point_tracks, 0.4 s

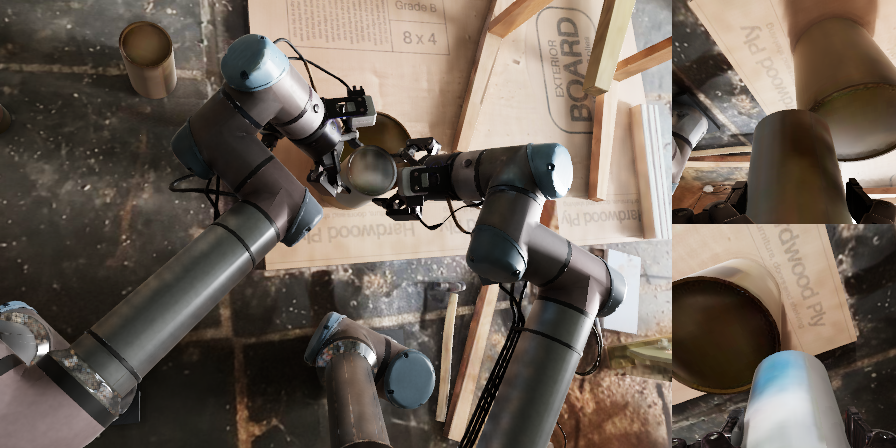R 84 -79 856, -67 -3 75, -30 93 -23, 80. L 29 -99 845, 45 34 82, 29 -93 23, 81. Camera 1118, 27 -14 -95
0: (436.7, 177.7, 0.766)
1: (389.6, 155.9, 0.867)
2: (374.4, 206.0, 0.844)
10: (320.1, 135.6, 0.746)
11: (360.2, 143.9, 0.856)
12: (344.1, 194.6, 0.833)

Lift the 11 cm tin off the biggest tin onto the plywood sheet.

0: (429.3, 188.7, 0.759)
1: (379.6, 175.1, 0.855)
2: (370.3, 205.8, 0.841)
10: (311.2, 146.3, 0.737)
11: (349.9, 163.0, 0.843)
12: (339.8, 194.3, 0.829)
